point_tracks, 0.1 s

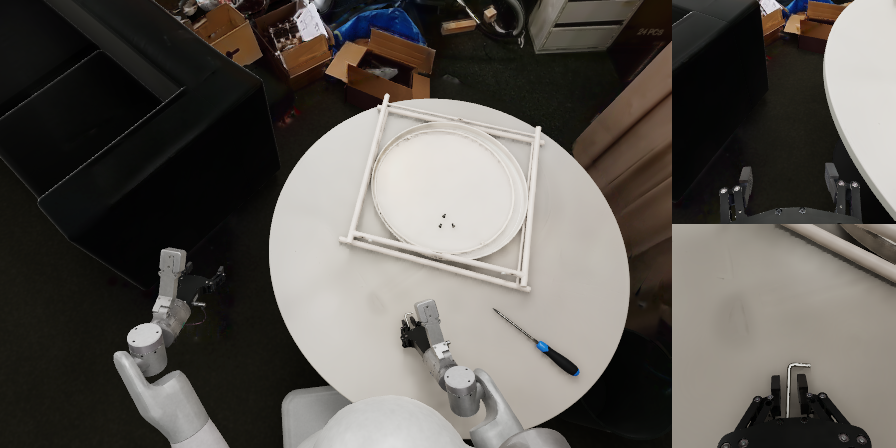R 186 252 1081, -26 -32 91, 93 -33 15, 16. L -312 110 1015, 14 -50 86, 99 12 -9, 71. Camera 1113, 0 -39 -92
0: (431.3, 352.1, 0.972)
1: (403.1, 326.4, 1.079)
2: (416.0, 321.2, 1.084)
10: (181.5, 303.5, 0.912)
11: (222.8, 272.9, 1.011)
12: (186.1, 267.8, 1.019)

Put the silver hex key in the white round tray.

0: (431.3, 352.9, 0.977)
1: (406.0, 326.6, 1.085)
2: (413.2, 323.6, 1.088)
